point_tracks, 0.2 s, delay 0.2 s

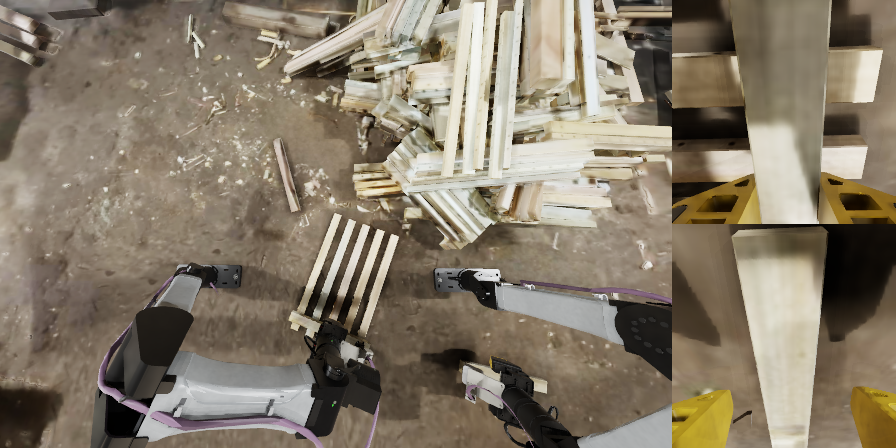R 426 416 508, 23 20 95, 21 -97 15, 61. L -18 304 529, 0 16 99, -36 92 -15, 25. Camera 606, -1 -16 -99
0: (526.5, 411.0, 0.394)
1: (492.4, 394.3, 0.502)
2: (494.9, 361.5, 0.514)
10: (327.6, 354.2, 0.411)
11: (326.6, 340.1, 0.526)
12: (332.3, 324.0, 0.533)

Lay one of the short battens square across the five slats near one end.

0: (520.2, 406.7, 0.408)
1: (489.4, 391.7, 0.516)
2: (491.6, 359.5, 0.528)
10: (326.6, 353.1, 0.414)
11: (326.2, 336.3, 0.530)
12: (330.1, 325.4, 0.535)
